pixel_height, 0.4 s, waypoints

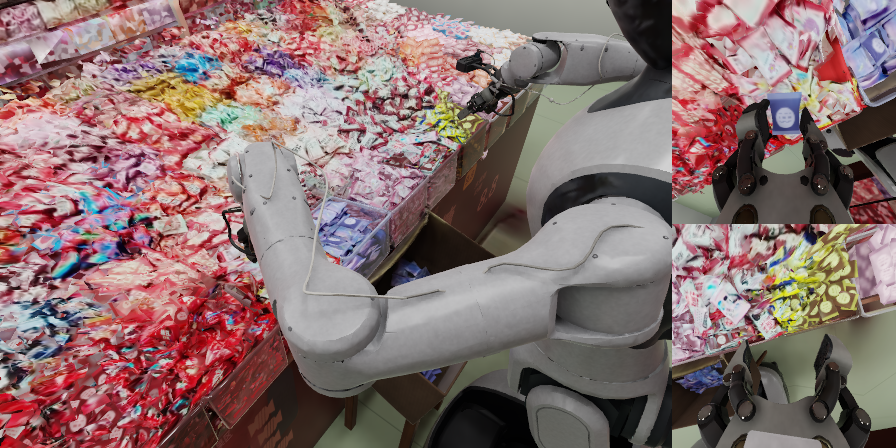R 383 618 1115, -35 82 46, 80 0 60, 90. L -140 649 614, -12 96 27, 95 4 30, 39. Camera 882, 0 69 73, 100 0 0

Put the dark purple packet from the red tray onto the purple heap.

R471112264498499500499 L283227241500489499461
